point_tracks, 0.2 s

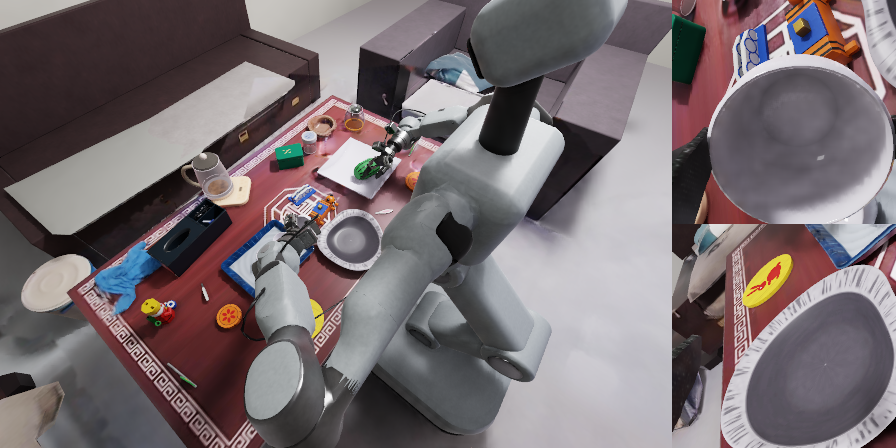R 132 -182 1157, -59 77 -23, -50 -13 86, 93. L -111 5 962, 5 -28 96, 52 83 21, 70. Camera 1035, 0 -56 -83
0: (385.8, 156.7, 1.185)
1: (377.9, 178.2, 1.109)
2: (361.1, 178.4, 1.206)
10: (295.7, 237.1, 0.847)
11: (309.8, 236.5, 0.972)
12: (294.9, 214.0, 0.953)

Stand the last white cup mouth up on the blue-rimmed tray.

0: (385.8, 151.5, 1.192)
1: (377.9, 174.7, 1.125)
2: (361.2, 173.2, 1.220)
10: (286.0, 236.0, 0.842)
11: (299.5, 237.0, 0.965)
12: (286.7, 217.6, 0.953)
